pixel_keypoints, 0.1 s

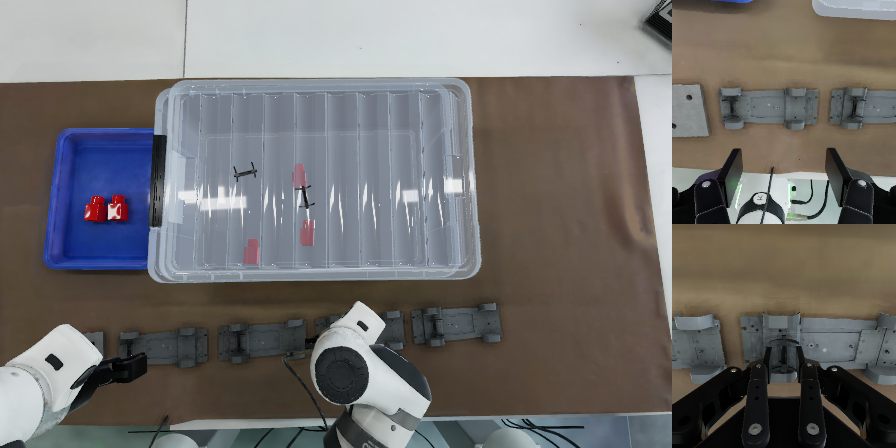R 6 248 800, 0 17 99, 100 -8 2, 29. L -362 230 610, 0 14 99, 100 -7 1, 69. Camera 858, 0 -14 -99

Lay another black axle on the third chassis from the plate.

R501682506497667506506666505 L234736500315701500258708500
